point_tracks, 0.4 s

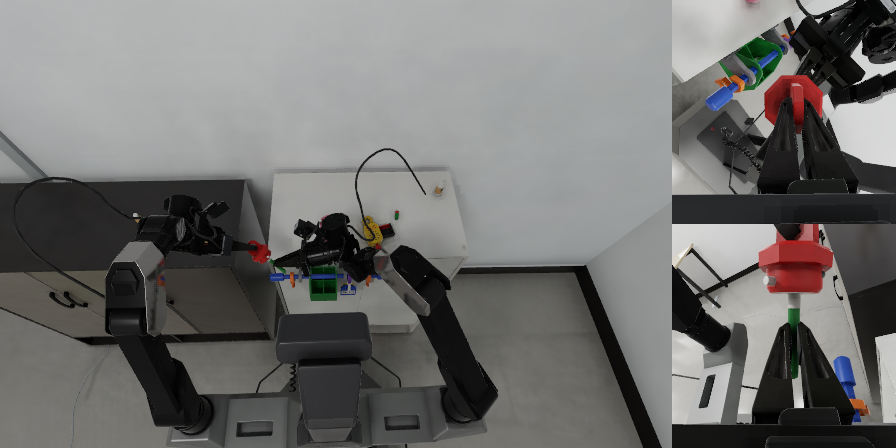R -147 99 928, -97 21 9, -4 -52 86, 8. L -207 59 899, 84 14 52, 53 -3 -85, 6. Camera 958, 1 -52 -86
0: (324.1, 253.2, 0.918)
1: (277.8, 266.1, 0.916)
2: (278.9, 259.4, 0.940)
10: (201.8, 242.3, 0.837)
11: (253.8, 248.1, 0.888)
12: (250.3, 247.8, 0.910)

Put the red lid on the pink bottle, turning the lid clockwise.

0: (318.8, 248.9, 0.910)
1: (272.3, 260.9, 0.912)
2: (273.3, 256.2, 0.929)
10: (201.5, 242.3, 0.837)
11: (253.0, 248.0, 0.891)
12: (250.3, 247.8, 0.908)
